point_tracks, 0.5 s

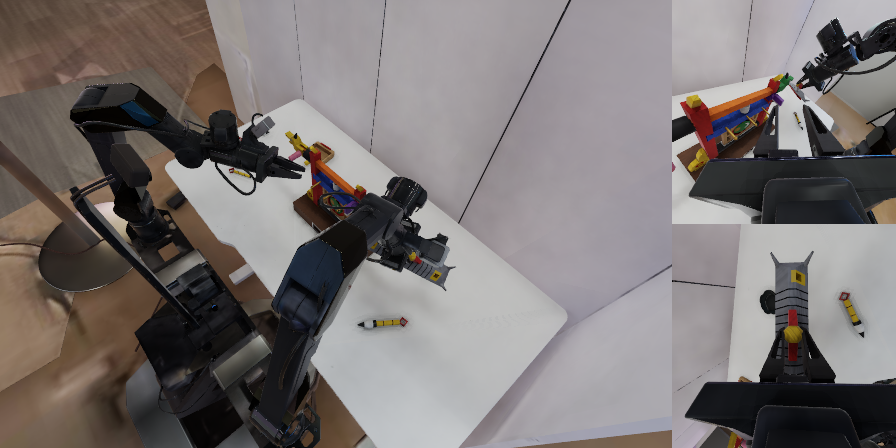R 165 70 803, 45 38 81, -43 88 -18, 22. L -87 -118 816, 96 27 -2, -16 52 -84, 35. Camera 900, 0 -57 -82
0: (392.4, 236.6, 0.706)
1: (413.1, 247.0, 0.806)
2: (405.7, 263.8, 0.799)
10: (247.4, 158.2, 0.818)
11: (294.6, 177.2, 0.793)
12: (300.7, 167.7, 0.839)

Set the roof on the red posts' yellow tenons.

0: (357.9, 220.7, 0.701)
1: (378.1, 236.2, 0.804)
2: (374.3, 244.1, 0.801)
10: (232.0, 199.2, 0.797)
11: (284.3, 210.2, 0.779)
12: (287.2, 200.9, 0.830)
